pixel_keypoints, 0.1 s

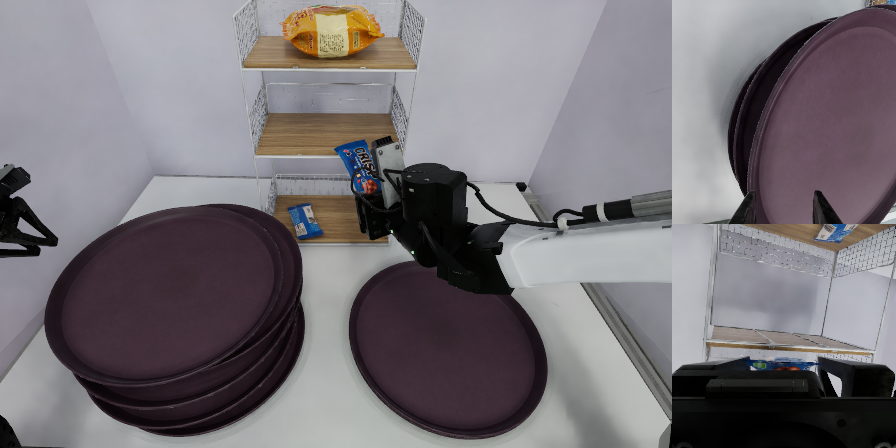R 66 -56 592, -32 -46 83, -93 32 -18, 62. L -439 30 504, 36 44 82, 89 -43 -16, 33. Camera 589, 1 -75 -66

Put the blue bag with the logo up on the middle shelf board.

R563443488557389479520395488 L118472500221518499192543501
